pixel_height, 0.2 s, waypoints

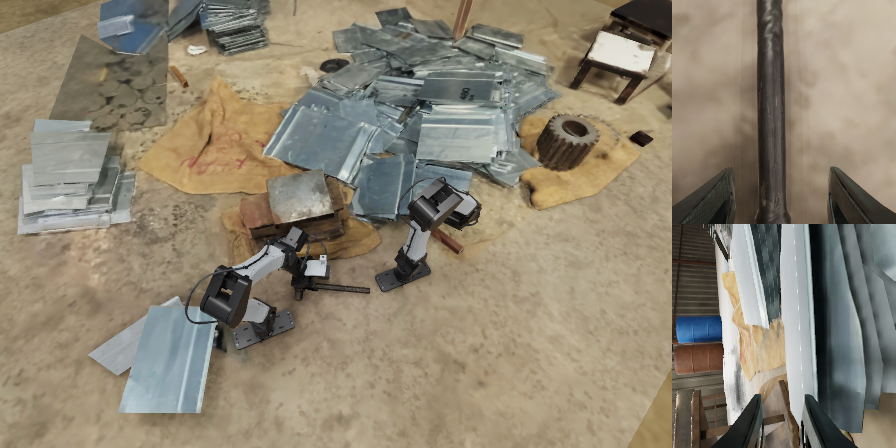R 309 1100 848, -63 31 71, 28 95 -17, 23. L -64 1171 556, 52 85 -6, -11 0 -99, 50. Camera 1233, 0 83 56, 100 0 0

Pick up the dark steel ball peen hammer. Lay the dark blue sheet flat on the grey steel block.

R416205104499500500501 L317282032500500500495
